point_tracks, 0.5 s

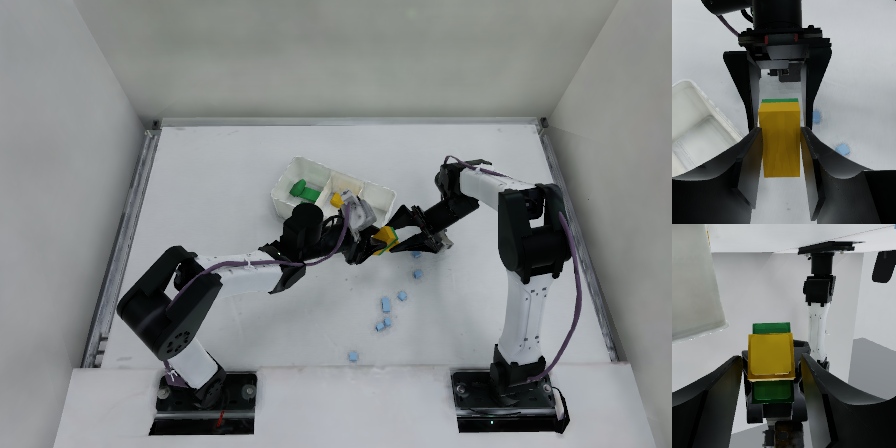R 121 35 971, -80 54 27, 37 79 -49, 47. L 90 26 932, 92 -21 32, 36 79 -49, 31. Camera 969, 0 -52 -86
0: (438.0, 210.0, 0.939)
1: (384.7, 227.7, 0.987)
2: (397.7, 252.2, 0.954)
10: (325.9, 249.7, 0.893)
11: (383.5, 246.4, 0.920)
12: (373.7, 226.8, 0.945)

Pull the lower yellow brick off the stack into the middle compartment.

0: (437.9, 210.8, 0.939)
1: (384.8, 228.0, 0.989)
2: (397.5, 252.8, 0.956)
10: (325.9, 249.7, 0.893)
11: (380.4, 240.3, 0.927)
12: (376.6, 232.7, 0.937)
